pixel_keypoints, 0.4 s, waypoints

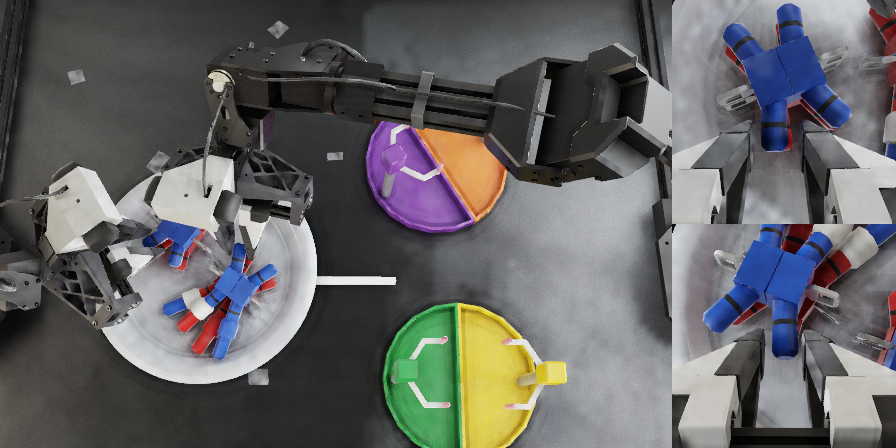R -106 27 777, -5 78 63, -96 -21 18, 20. L -211 21 791, 54 -13 83, 55 80 -24, 23. Camera 802, 0 -28 -96

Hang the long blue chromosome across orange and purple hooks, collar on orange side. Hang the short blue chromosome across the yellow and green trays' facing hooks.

R401401497413538500396532495 L222555500319538504310516497
